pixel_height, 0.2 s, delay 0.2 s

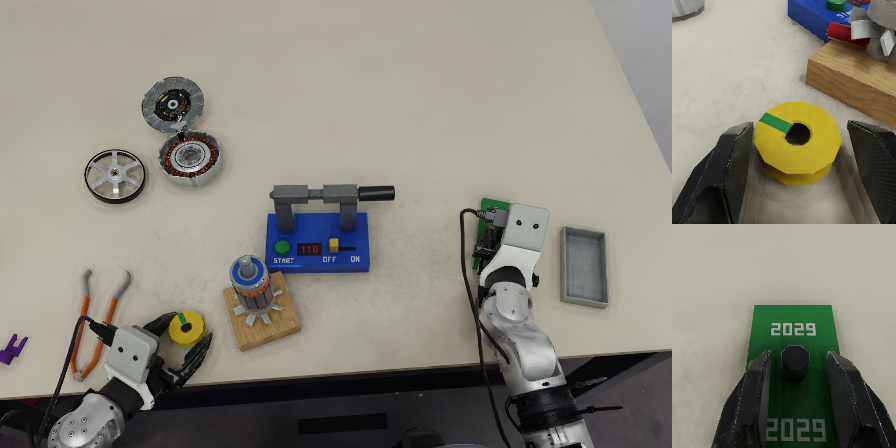R 239 661 365, 24 36 90, 97 -1 -25, 34. L -191 666 226, 48 33 81, 86 0 -51, 54. Camera 687, 0 87 50, 100 0 0

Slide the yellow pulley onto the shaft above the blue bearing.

R502233019500499501466 L189329013500500501501
